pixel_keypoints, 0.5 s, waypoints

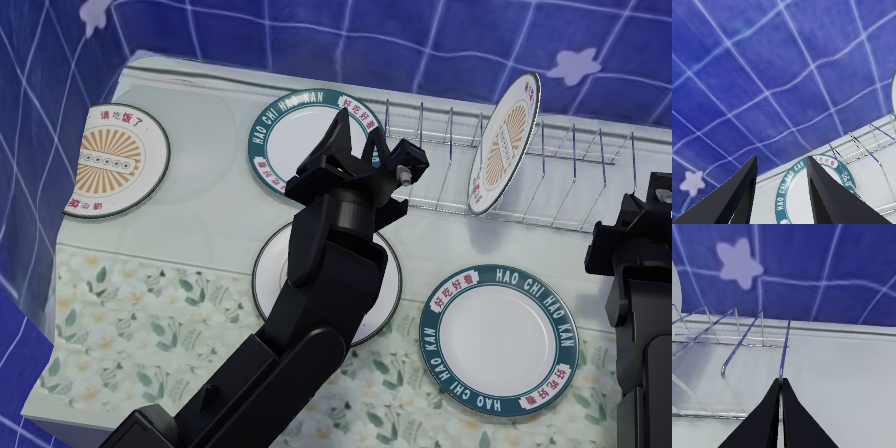R 335 -23 835, 16 -63 76, 99 10 -13, 2. L 21 -95 727, 14 -84 52, 81 40 43, 38. Camera 811, 0 -47 -88

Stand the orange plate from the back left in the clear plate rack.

R807580500782472501797475502 L373539612385442633356391612
